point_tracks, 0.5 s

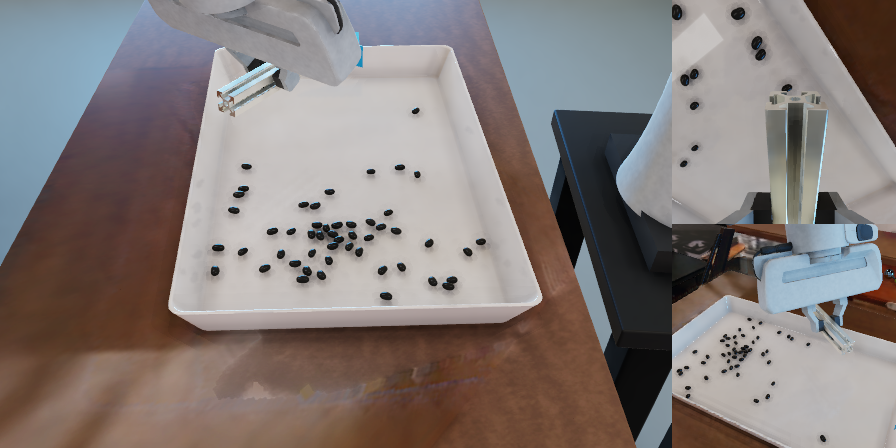R -59 -138 648, 22 50 84, -81 -38 44, 20. Camera 398, 1 -76 -65
0: (224.5, -36.0, 0.548)
1: (288.3, 77.3, 0.639)
2: (254.2, 64.6, 0.657)

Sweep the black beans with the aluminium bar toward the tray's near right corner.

0: (207.4, -1.4, 0.529)
1: (274.0, 109.4, 0.620)
2: (259.5, 100.6, 0.631)
